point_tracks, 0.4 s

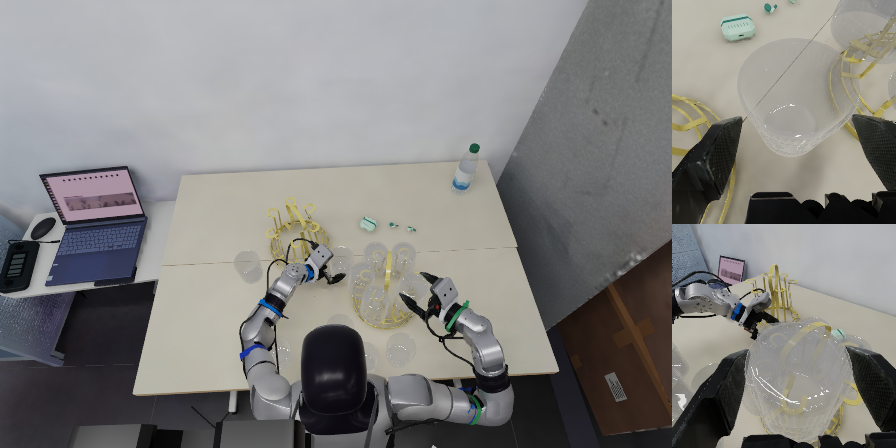R 187 150 921, -67 -44 60, 72 -60 36, 69. L -3 128 1179, 70 -11 71, 58 66 -48, 81. Camera 1128, -3 -55 -83
0: (455.6, 314.8, 0.849)
1: (401.0, 298.1, 0.905)
2: (424.9, 274.0, 0.937)
10: (305.7, 273.0, 1.094)
11: (344.6, 277.2, 1.155)
12: (325.6, 254.0, 1.203)

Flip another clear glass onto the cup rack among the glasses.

0: (452.1, 316.4, 0.870)
1: (400.8, 298.5, 0.929)
2: (420.4, 278.5, 0.956)
10: (313.4, 269.9, 1.116)
11: (351.1, 274.3, 1.178)
12: (332.1, 251.3, 1.225)
